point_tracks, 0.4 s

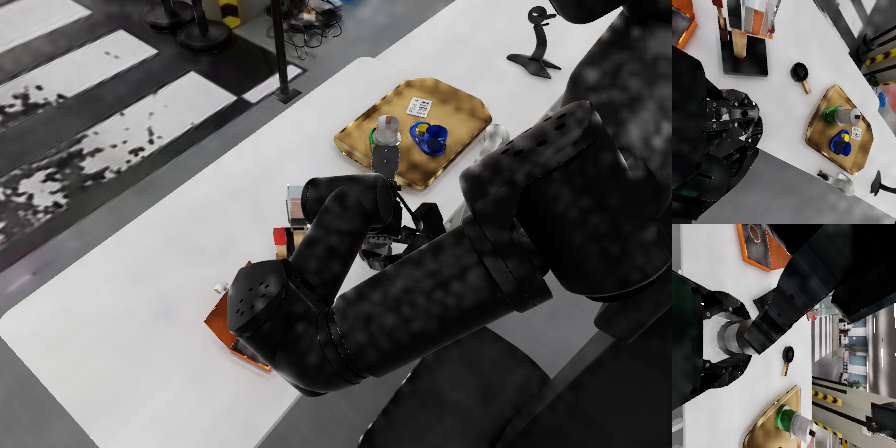R 88 47 1059, -66 -13 74, 64 -60 48, 56. L 89 15 1014, 6 15 99, 100 7 -7, 15. Camera 918, 0 -62 -79
0: (417.7, 254.5, 0.971)
1: (364.8, 255.9, 1.041)
2: (385.3, 234.7, 1.078)
10: (379.4, 222.5, 0.895)
11: (385.7, 231.5, 1.013)
12: (369.5, 230.4, 1.015)

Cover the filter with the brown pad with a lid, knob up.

0: (417.6, 254.4, 0.971)
1: (370.3, 250.1, 1.051)
2: (379.9, 240.2, 1.068)
10: (379.5, 221.2, 0.895)
11: (382.3, 229.9, 1.013)
12: (372.9, 229.3, 1.014)
